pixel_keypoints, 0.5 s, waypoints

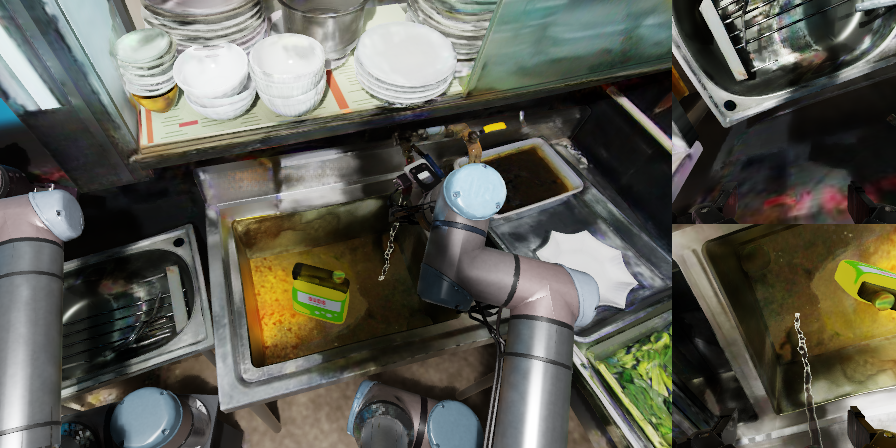R 180 -6 815, -1 12 99, -100 -6 -1, 88. L -580 -55 802, -1 7 100, -100 -4 -1, 87. Camera 1087, 3 -55 -83

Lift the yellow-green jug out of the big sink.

R573502551581534540534513538
